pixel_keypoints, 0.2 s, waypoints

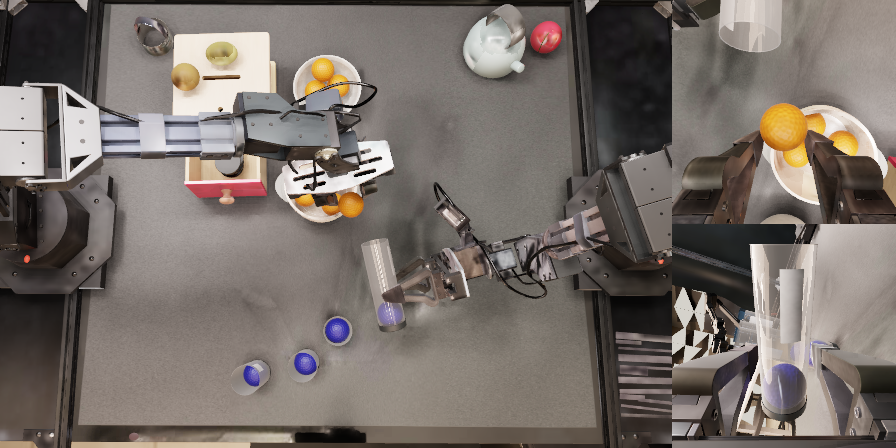R 77 100 848, -97 24 5, 1 -14 99, 42. L 19 -43 865, 16 23 96, -97 24 10, 36. Camera 943, 0 -18 -98

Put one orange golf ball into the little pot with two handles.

R630573502552606526551599476 L492401491493434493505429499
